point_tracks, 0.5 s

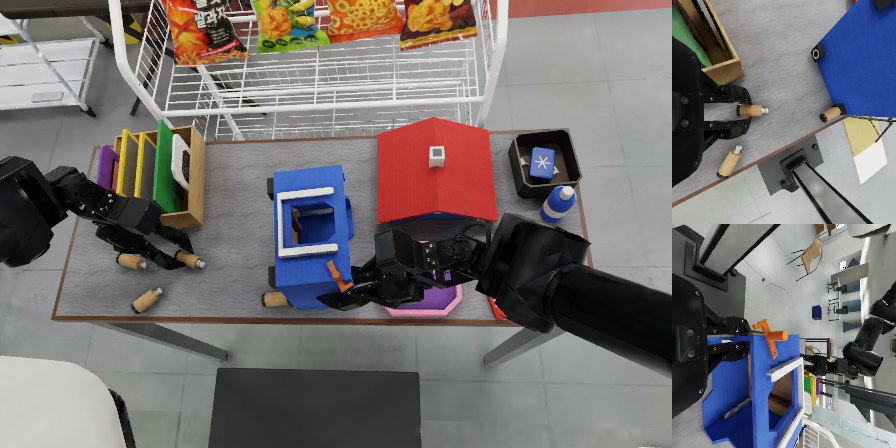R -20 114 776, -82 27 51, -7 -92 38, 6. L -286 63 904, 45 46 76, -38 88 -30, 21. Camera 839, -12 -37 -92
0: (387.9, 278.8, 0.714)
1: (323.9, 302.5, 0.771)
2: (323.0, 286.7, 0.781)
10: (135.4, 228.6, 0.812)
11: (179.3, 267.1, 0.897)
12: (189.6, 247.5, 0.910)

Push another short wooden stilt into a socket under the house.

0: (388.1, 278.6, 0.715)
1: (324.0, 300.5, 0.772)
2: (323.3, 288.5, 0.780)
10: (144.6, 211.7, 0.775)
11: (194.3, 245.0, 0.866)
12: (198.1, 234.8, 0.873)
